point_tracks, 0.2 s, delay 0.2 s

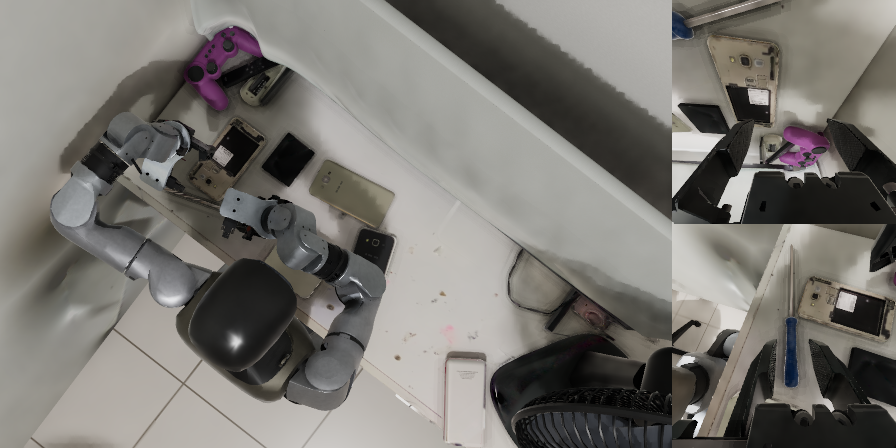R -172 -17 1322, -61 -11 79, 32 -94 11, 34. L -267 -150 1329, 13 -12 98, -86 -51 5, 81. Camera 1372, 0 -11 -99
0: (276.8, 221.7, 1.228)
1: (235.6, 228.3, 1.319)
2: (245.7, 200.4, 1.325)
10: (165.2, 142.6, 1.211)
11: (165.4, 127.6, 1.332)
12: (212.8, 155.7, 1.327)

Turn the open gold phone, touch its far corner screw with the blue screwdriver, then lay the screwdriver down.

0: (276.2, 222.0, 1.227)
1: (234.7, 228.8, 1.318)
2: (244.8, 200.4, 1.324)
10: (165.2, 142.6, 1.211)
11: (165.2, 127.5, 1.332)
12: (213.0, 155.7, 1.327)
